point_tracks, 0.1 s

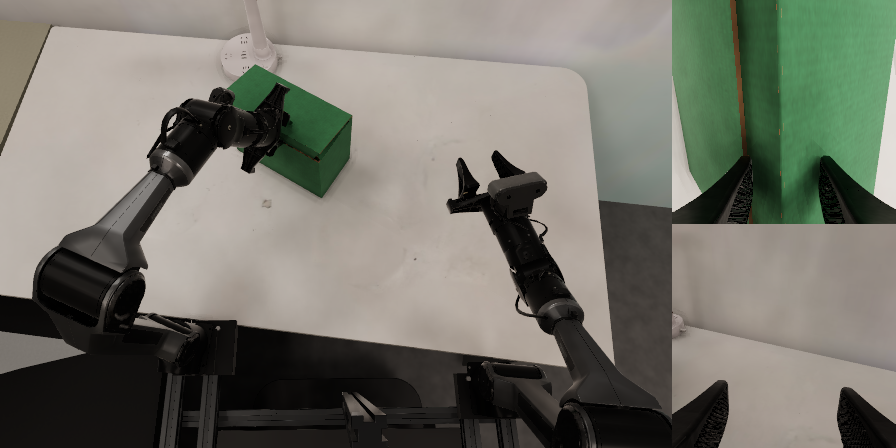R 252 -107 728, -23 -86 46, 97 -21 9, 58. L -106 -180 794, 29 -19 94, 44 -84 -31, 34. Camera 878, 0 -34 -94
0: (508.3, 221.7, 0.673)
1: (458.4, 167.5, 0.724)
2: (500.6, 158.6, 0.731)
10: (250.2, 128.8, 0.682)
11: (286.4, 117.1, 0.786)
12: (275.1, 142.9, 0.803)

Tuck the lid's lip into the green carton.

0: (521.0, 233.8, 0.673)
1: (477.3, 176.4, 0.732)
2: (521.5, 172.9, 0.735)
10: (251.2, 137.0, 0.704)
11: (285.2, 128.7, 0.812)
12: (273.1, 154.1, 0.825)
